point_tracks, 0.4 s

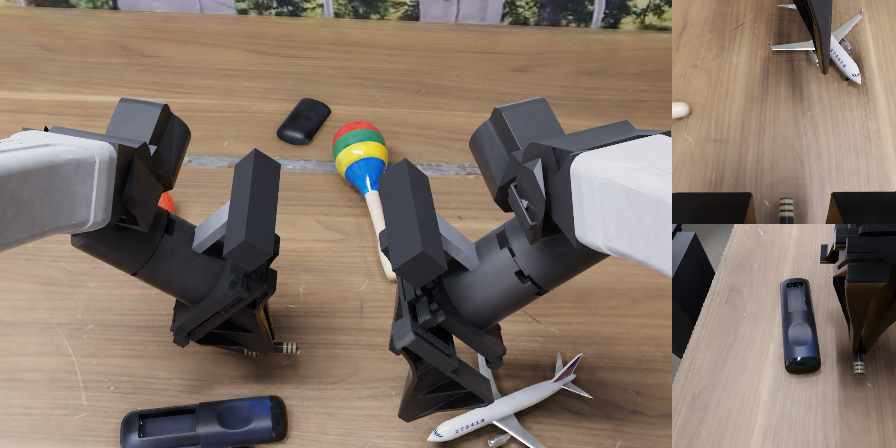R 57 120 734, -73 53 43, -7 -69 73, 62. L -65 100 806, 75 45 49, -3 75 -66, 7. Camera 704, 0 -67 -74
0: (535.1, 302.4, 0.682)
1: (415.6, 421.2, 0.704)
2: (402.7, 336.7, 0.764)
10: (142.5, 281.0, 0.748)
11: (259.0, 353.5, 0.797)
12: (261.5, 327.1, 0.815)

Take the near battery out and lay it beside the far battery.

0: (602.5, 290.6, 0.646)
1: (463.4, 401.2, 0.676)
2: (456.2, 311.2, 0.733)
10: (198.1, 283.3, 0.751)
11: (312.7, 353.3, 0.799)
12: (313.6, 331.9, 0.815)
